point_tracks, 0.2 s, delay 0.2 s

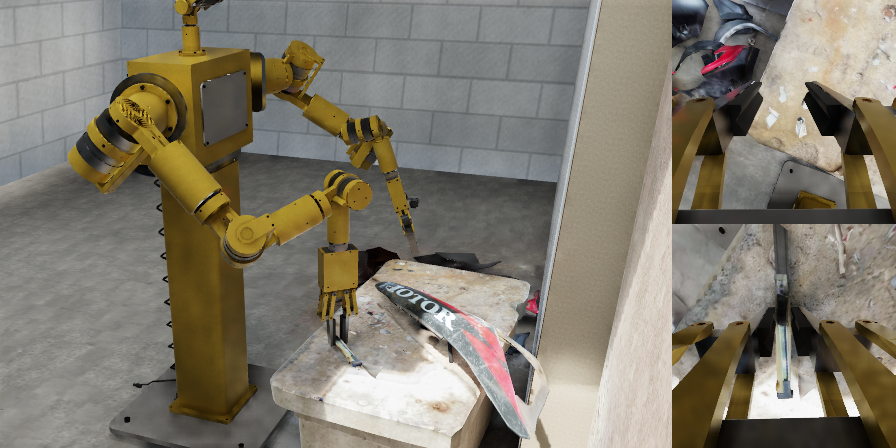R 4 266 1770, 0 94 34, 94 -12 33, 17. L 228 64 2216, 31 89 33, 0 34 -94, 45. Camera 886, 0 -94 -34
0: (337.9, 291.0, 1.729)
1: (330.3, 339.0, 1.764)
2: (345.1, 336.4, 1.776)
10: (402.2, 209.1, 2.177)
11: (415.0, 250.1, 2.186)
12: (412.7, 241.8, 2.247)

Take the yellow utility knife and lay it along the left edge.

0: (335.8, 281.4, 1.718)
1: (331.9, 329.4, 1.755)
2: (339.9, 327.9, 1.762)
10: (402.3, 209.0, 2.177)
11: (415.0, 250.1, 2.185)
12: (412.8, 241.7, 2.248)
